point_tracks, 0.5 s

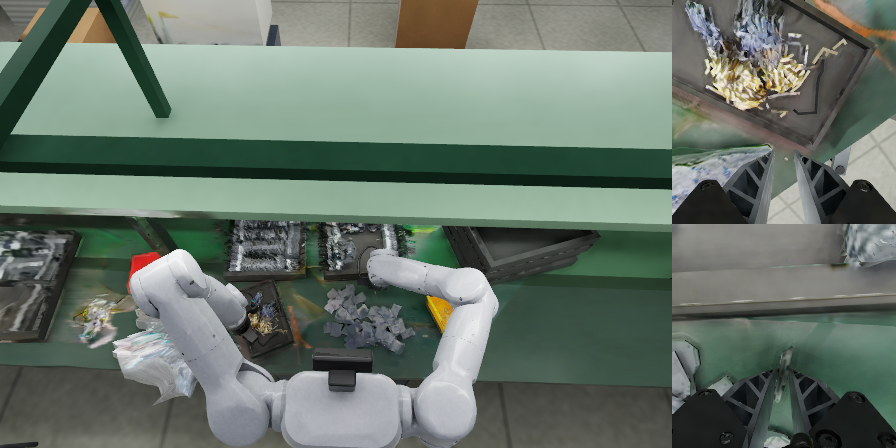R 143 228 1447, 2 40 92, 100 0 -2, 8. L -291 350 1284, 0 52 86, 75 56 -35, 15. Camera 1382, -1 -52 -86
0: (378.7, 278.6, 1.337)
1: (372.1, 287.9, 1.447)
2: (379.9, 287.9, 1.447)
10: (236.1, 322.9, 1.181)
11: (248.0, 338.3, 1.278)
12: (240.5, 330.9, 1.290)

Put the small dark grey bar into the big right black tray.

0: (379.6, 275.6, 1.311)
1: (373.9, 284.9, 1.422)
2: (379.6, 284.9, 1.422)
10: (236.1, 322.8, 1.181)
11: (248.1, 338.3, 1.278)
12: (240.5, 330.8, 1.290)
